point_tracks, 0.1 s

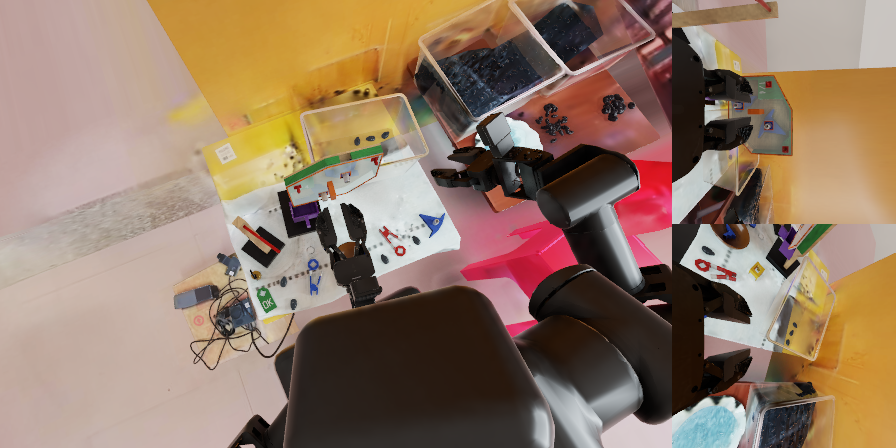R 271 -151 812, -43 -25 86, 74 -64 18, 48. L -1 -28 698, -27 -93 26, 96 -26 8, 27. Camera 900, 1 -27 -96
0: (482.5, 169.6, 0.709)
1: (433.9, 172.7, 0.806)
2: (452.4, 156.3, 0.819)
10: (351.2, 263.9, 0.668)
11: (346.0, 208.1, 0.700)
12: (325.0, 213.7, 0.697)

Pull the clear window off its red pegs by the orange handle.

0: (482.4, 169.6, 0.709)
1: (433.8, 172.8, 0.806)
2: (452.4, 156.3, 0.819)
10: (351.6, 264.1, 0.669)
11: (346.6, 208.3, 0.702)
12: (325.3, 214.0, 0.698)
